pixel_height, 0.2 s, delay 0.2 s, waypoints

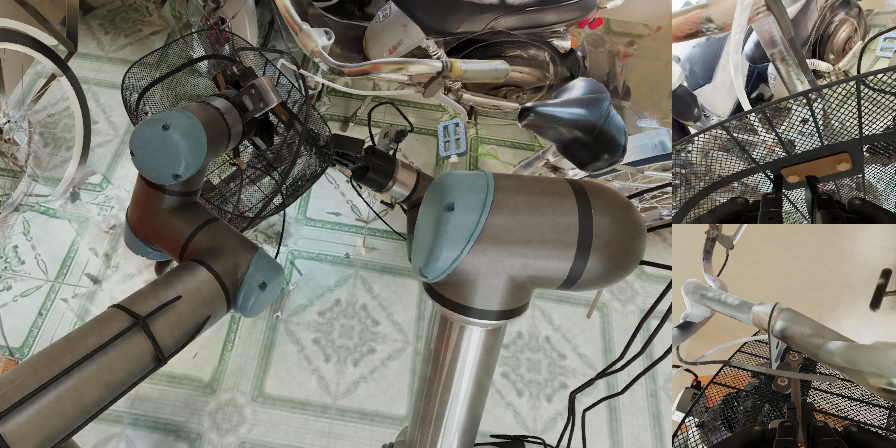R -36 668 514, -85 -51 13, -44 83 34, 8. L -114 618 542, 21 62 75, 51 59 -63, 22. Camera 1304, 2 89 46, 100 -2 0

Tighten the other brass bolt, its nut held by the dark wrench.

R307137631504501505492 L260104686467493466501
